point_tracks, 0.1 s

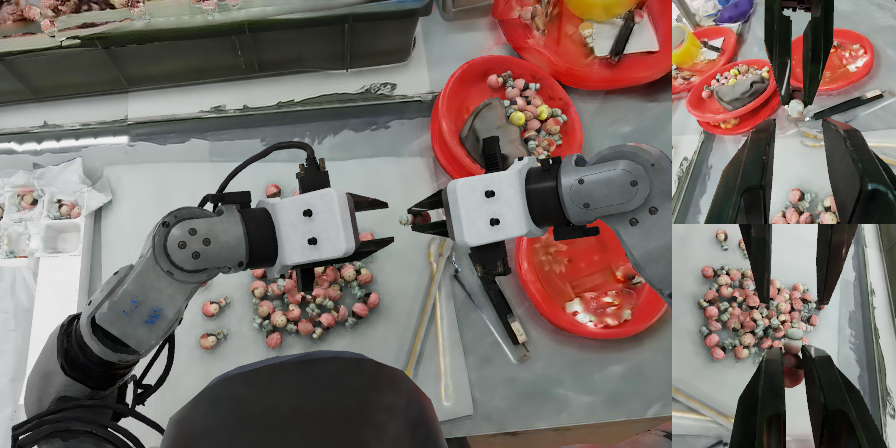R 78 -6 523, -77 14 62, -17 -99 1, 9. L 39 1 511, 89 -9 45, 14 99 -6, 25. Camera 675, 0 -30 -95
0: (555.0, 194.7, 0.449)
1: (424.5, 233.0, 0.523)
2: (419.1, 201.4, 0.523)
10: (250.2, 239.2, 0.457)
11: (383.0, 249.9, 0.509)
12: (375.8, 199.8, 0.512)

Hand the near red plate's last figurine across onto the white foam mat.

0: (555.0, 194.9, 0.449)
1: (423.7, 228.1, 0.523)
2: (420.0, 206.5, 0.523)
10: (256.3, 238.4, 0.459)
11: (387.7, 248.1, 0.512)
12: (380.8, 199.4, 0.514)
